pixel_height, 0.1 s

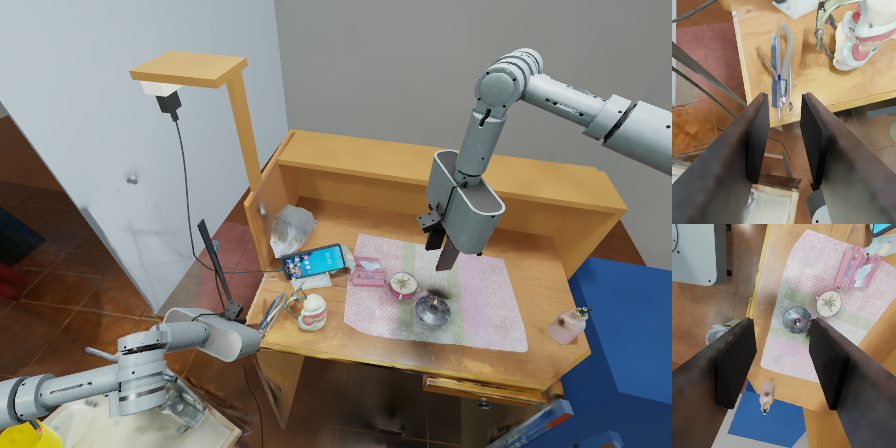R 193 453 389, 0 100 1, -17 -1 99, 43. L -196 664 354, 21 84 51, 93 0 -38, 24. Base. Camera 757, 0 69 72, 100 0 0

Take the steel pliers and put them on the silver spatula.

R439254304500500500501 L247327102501501499499 B500500500
